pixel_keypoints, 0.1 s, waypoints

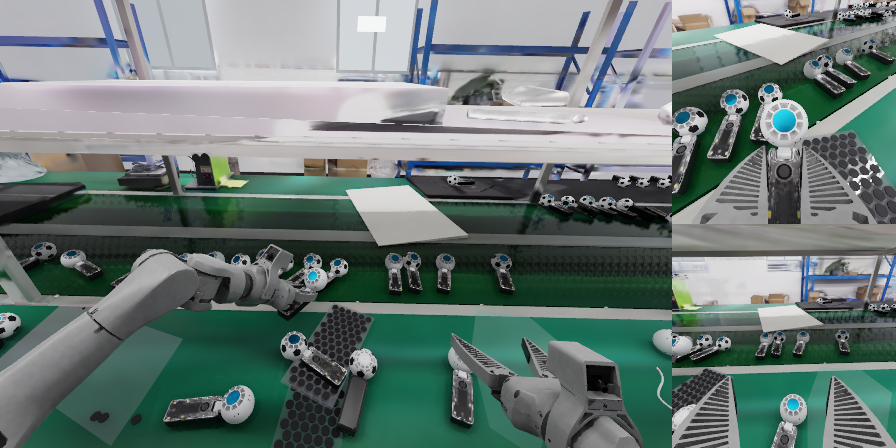R 282 217 495, 2 -13 99, 100 5 -1, 119. L -83 189 756, 44 27 85, 80 30 -52, 44. Base. Camera 632, 2 -87 -49

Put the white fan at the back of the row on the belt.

R700749500 L444593500473600515468597485 B499500499
